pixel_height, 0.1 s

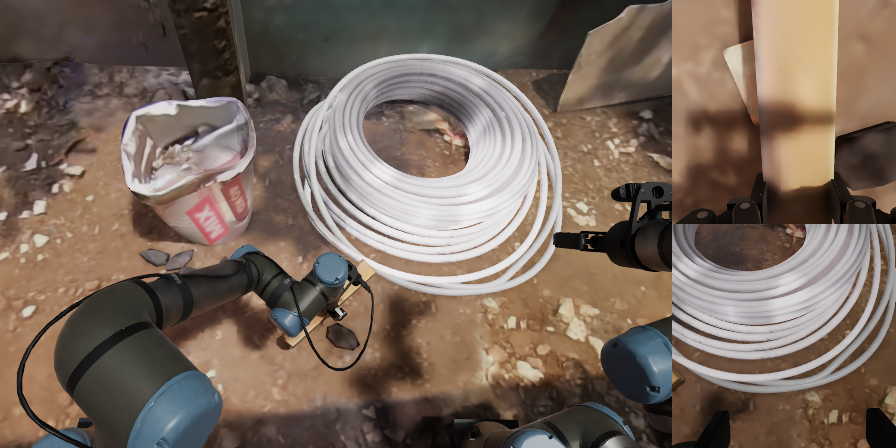R 507 647 318, 1 89 46, 100 -1 -1, 88. L 49 1102 306, 2 100 1, 70 -1 -71, 42. Camera 1223, 7 89 46, 100 -7 0

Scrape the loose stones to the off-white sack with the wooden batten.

L345322120500487501459
